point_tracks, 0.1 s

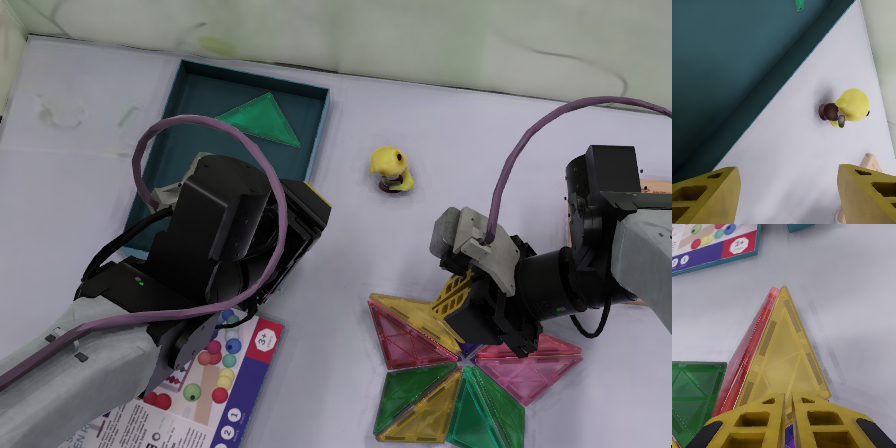R 103 83 798, -76 27 59, 24 -73 64, 3. L -38 5 796, 43 -25 87, 54 -70 -47, 50. Camera 817, 0 -35 -94
0: (561.6, 282.7, 0.727)
1: (443.3, 321.5, 0.791)
2: (447.0, 302.0, 0.806)
10: (227.3, 266.7, 0.691)
11: (315.7, 203.6, 0.779)
12: (277.0, 255.0, 0.812)

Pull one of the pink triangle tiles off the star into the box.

0: (561.6, 282.6, 0.728)
1: (443.3, 321.5, 0.791)
2: (447.0, 302.0, 0.806)
10: (240.7, 298.4, 0.677)
11: (327.8, 228.2, 0.765)
12: (285.6, 277.4, 0.798)
